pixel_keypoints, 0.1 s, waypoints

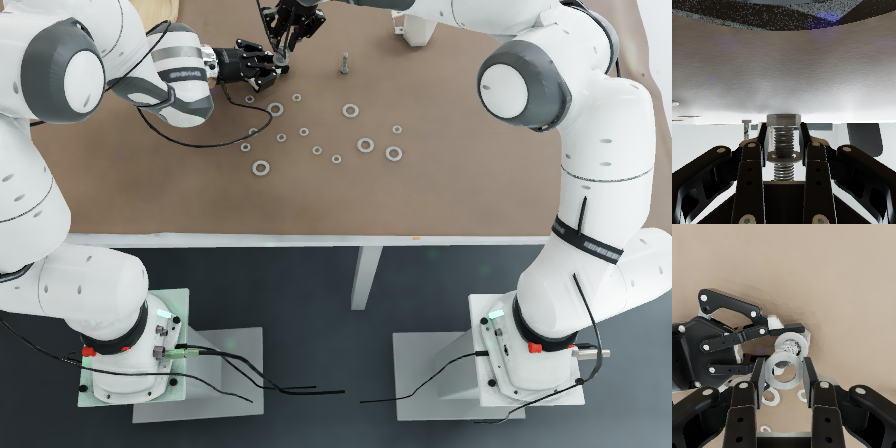R -113 -383 1127, -34 46 82, 88 -15 45, 35. L -124 -360 1183, 82 -20 54, -42 -85 32, 31. Camera 985, 2 -37 -93

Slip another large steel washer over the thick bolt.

R459170509439237515447237501 L397268505444261501448271509
